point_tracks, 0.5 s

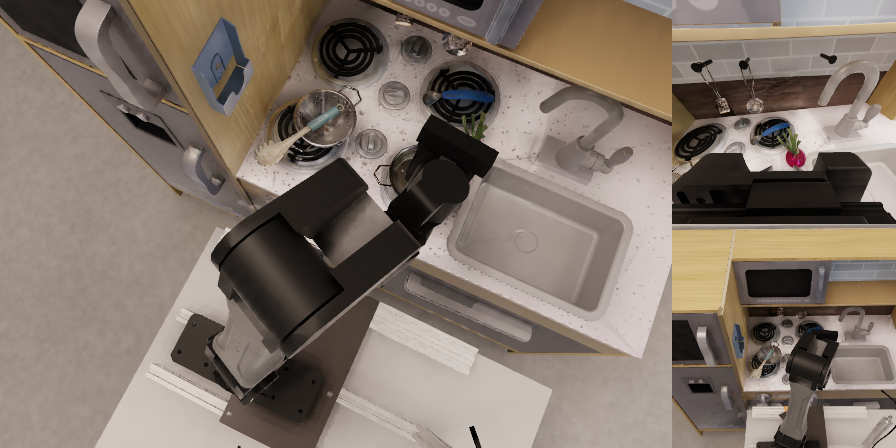R 167 -102 778, 48 -70 53, 85 51 -10, 32. Camera 813, 0 -23 -97
0: (416.4, 210.5, 0.715)
1: (433.6, 146.2, 0.781)
2: (464.0, 163.6, 0.776)

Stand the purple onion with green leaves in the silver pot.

0: (421.4, 208.5, 0.707)
1: (439.3, 142.5, 0.770)
2: (470.2, 159.9, 0.765)
